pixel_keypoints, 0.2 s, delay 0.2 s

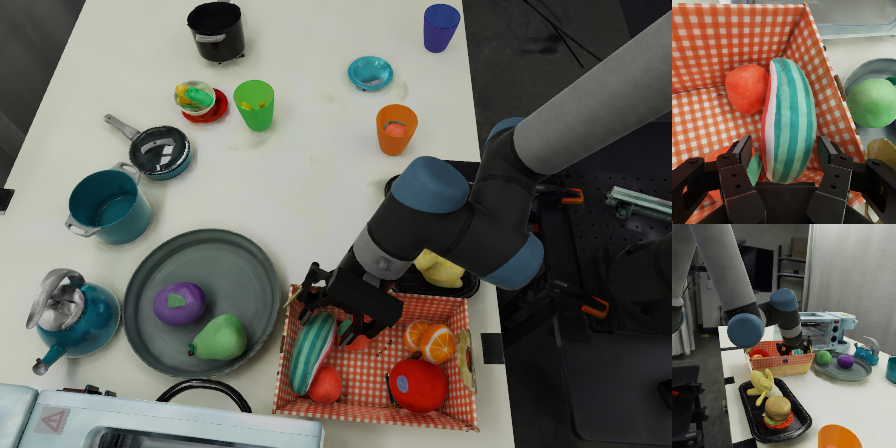R -14 152 683, -44 69 57, -87 -49 -8, 59. Camera 750, 1 -46 -89

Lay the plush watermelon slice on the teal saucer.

R526580505510673505464636505
